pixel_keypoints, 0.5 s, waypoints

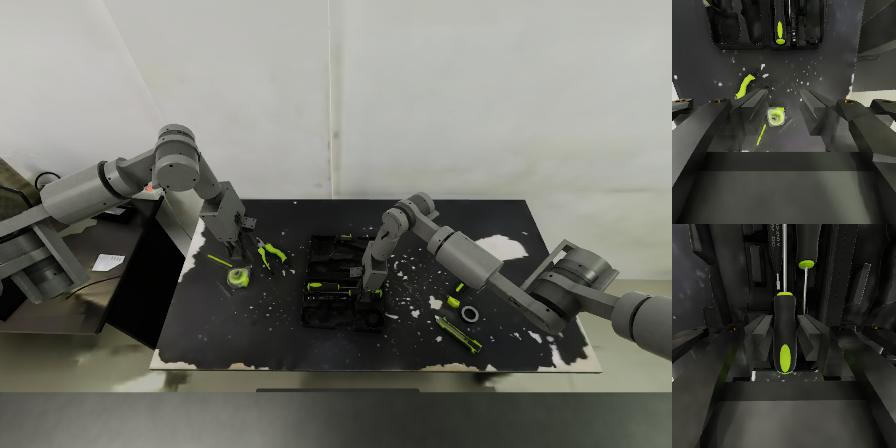R 75 198 938, -14 59 80, 2 -81 59, 28. L -217 67 808, 14 59 79, -7 80 -59, 36. Base. Camera 919, 0 -59 -81

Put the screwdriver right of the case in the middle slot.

R534573506526606514525596496 L396497500412556497417524503 B500500500
